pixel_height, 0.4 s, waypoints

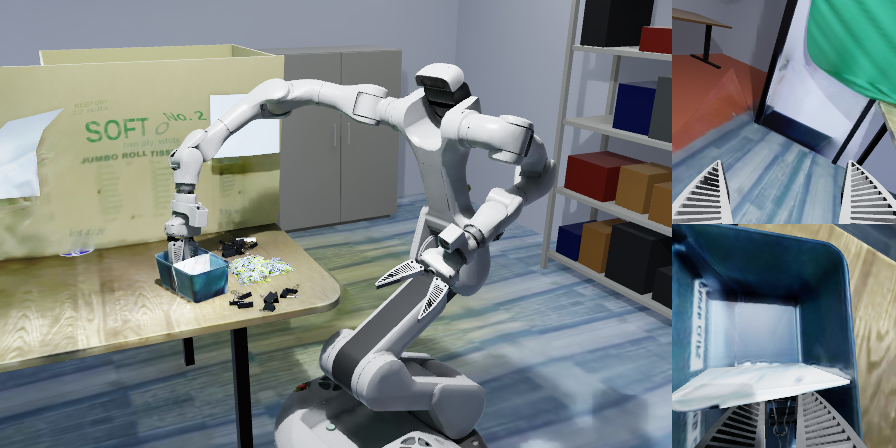R -446 775 1687, -4 95 -30, -71 -24 -67, 29. L 144 660 1297, -73 38 -57, -68 -30 67, 119. Base. Camera 816, 0 34 94, 100 0 0

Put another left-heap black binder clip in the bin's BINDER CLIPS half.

R183277038500500500515 L400301156 B500500500
